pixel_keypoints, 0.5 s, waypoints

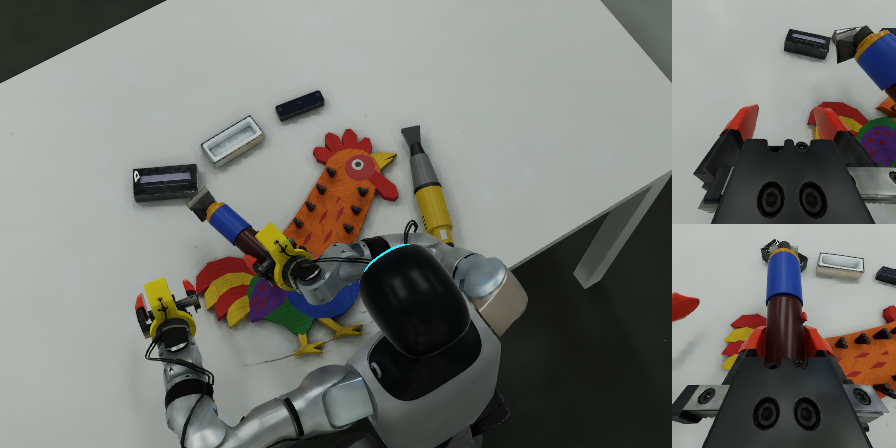R -129 42 1706, -60 -28 75, 68 -67 29, 39. L -277 108 1678, -27 -50 82, 94 -34 11, 66. Camera 1672, 0 -39 -92

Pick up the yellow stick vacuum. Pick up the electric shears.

R444600508400574512408561505 L328671496341589496288619494
